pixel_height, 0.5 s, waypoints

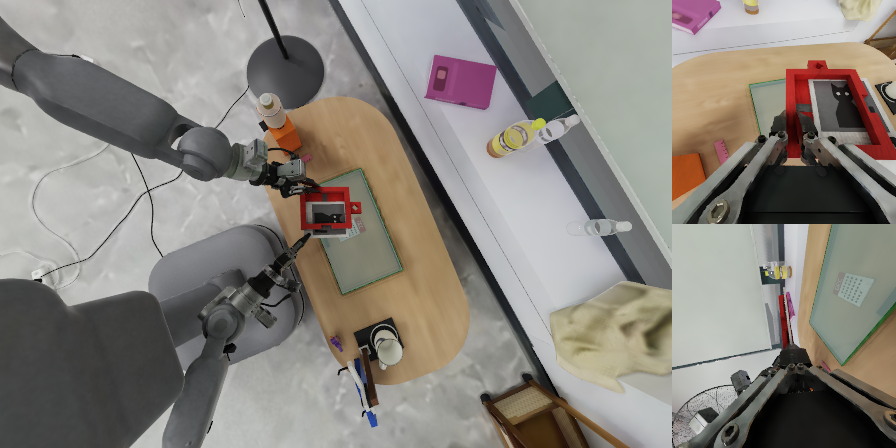R -77 647 10, 65 23 73, -14 97 -18, 3. L -52 662 142, 69 72 -7, 6 -15 -99, 14. Camera 841, 0 100 6, 100 0 0

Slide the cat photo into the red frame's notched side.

R309237195500500500515 L318189180500500500486
